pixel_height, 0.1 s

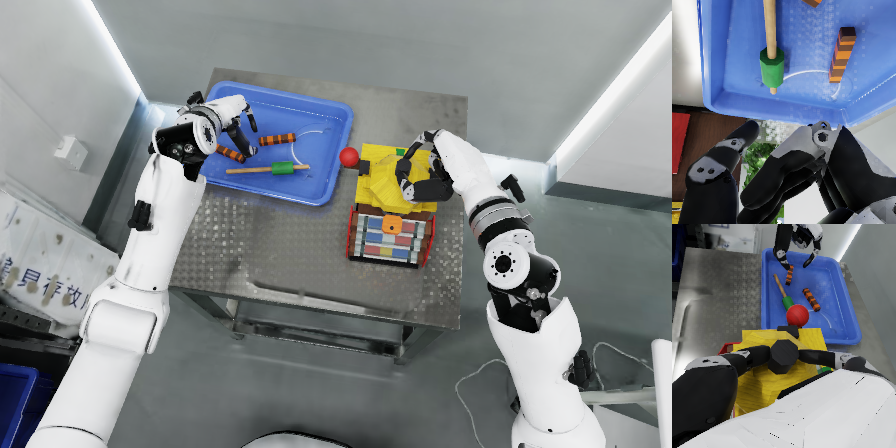R 99 560 342, -71 61 36, 29 -21 93, 22, tips -5 114 211, -5 154 203, -15 117 145, -33 120 143, -51 125 142. L -158 691 485, 70 71 7, -10 0 100, 37, tips 86 96 177, 88 163 182, 74 120 126, 90 120 117, 107 125 111. Camera 799, 0 91 41, 100 0 0

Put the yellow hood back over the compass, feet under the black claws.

R403167235500502500478i500500500 L255138108500500500504t500501500i500500500
